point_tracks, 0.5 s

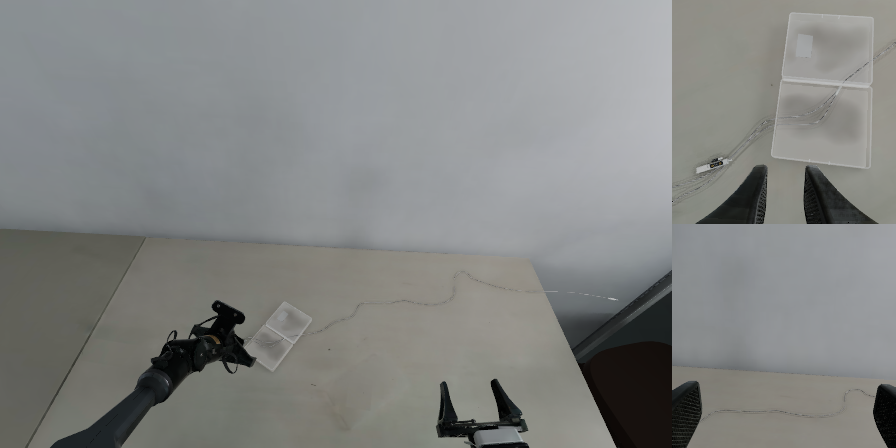R 267 325 683, -6 -77 64, 100 -2 7, 100. L -247 291 853, 15 21 97, 88 41 -23, 23. Camera 964, 3 -69 -72
0: (491.6, 460.7, 0.606)
1: (441.1, 389.4, 0.679)
2: (499.8, 386.2, 0.687)
10: (212.4, 347.9, 0.737)
11: (243.7, 345.4, 0.848)
12: (229.4, 337.0, 0.858)

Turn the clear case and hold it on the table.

10: (222.2, 339.7, 0.782)
11: (249.9, 346.7, 0.885)
12: (237.1, 338.5, 0.898)
